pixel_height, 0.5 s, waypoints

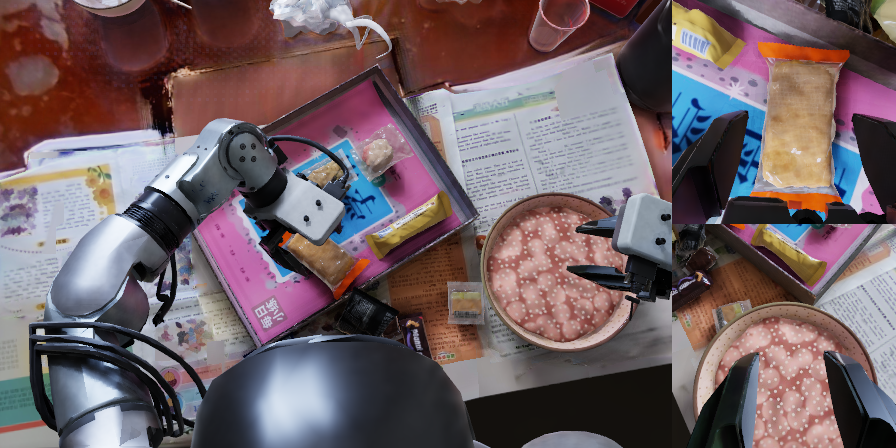R 243 561 97, -63 75 21, 33 1 94, 35. L -22 674 118, 47 75 -46, -61 -11 -79, 60. Camera 713, 0 98 21, 100 0 0

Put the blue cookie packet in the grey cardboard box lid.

R584250152500500500501 L279301093527531504517
